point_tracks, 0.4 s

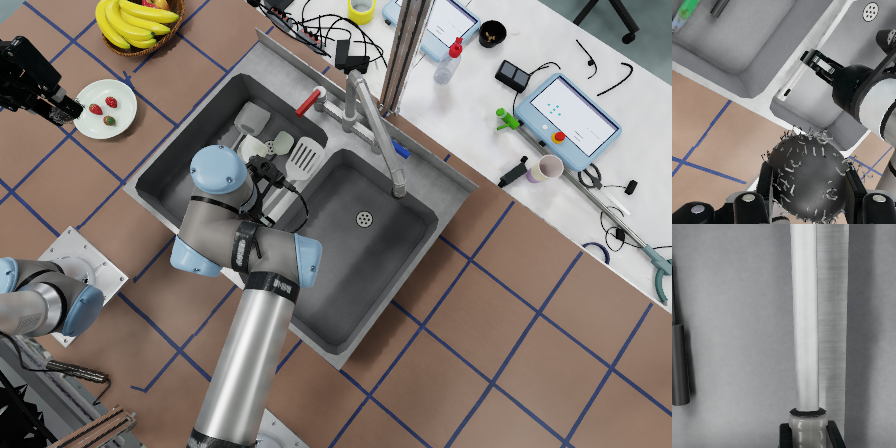R -195 -16 797, -6 21 98, 79 60 -8, 20. L -397 -163 480, 42 46 78, 90 -15 -40, 38. Camera 976, -1 -18 -98
0: (244.5, 204.0, 0.680)
1: (248.9, 212.4, 0.799)
2: (261.6, 222.3, 0.795)
10: (-45.8, 38.7, 0.386)
11: (75.6, 106.6, 0.468)
12: (52.7, 118.0, 0.492)

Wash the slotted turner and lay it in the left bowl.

0: (214.9, 188.8, 0.726)
1: (229.2, 199.6, 0.845)
2: (234.3, 205.1, 0.843)
10: (-45.9, 38.8, 0.386)
11: (67.7, 110.5, 0.476)
12: (59.9, 114.5, 0.484)
